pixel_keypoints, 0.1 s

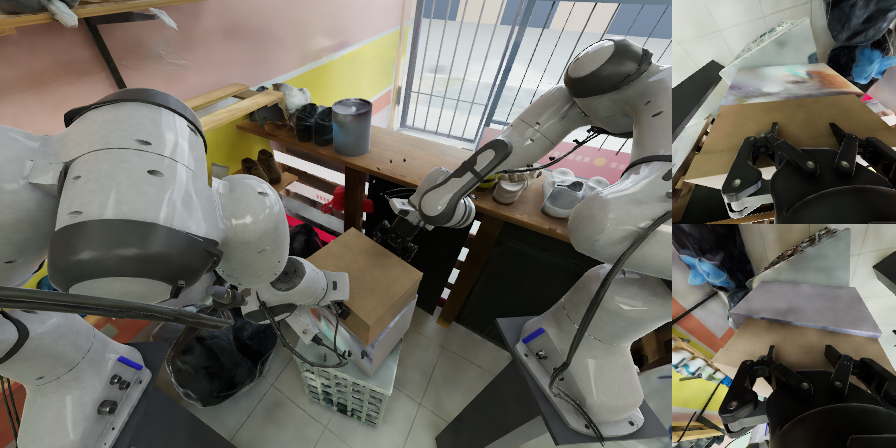R 157 111 967, -48 77 42, 69 63 -36, 88. L -8 225 847, 26 38 89, -68 -58 45, 88. Camera 624, -2 -73 -69

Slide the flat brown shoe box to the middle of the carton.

R564511504532536499553566505 L485603507484592508511632506
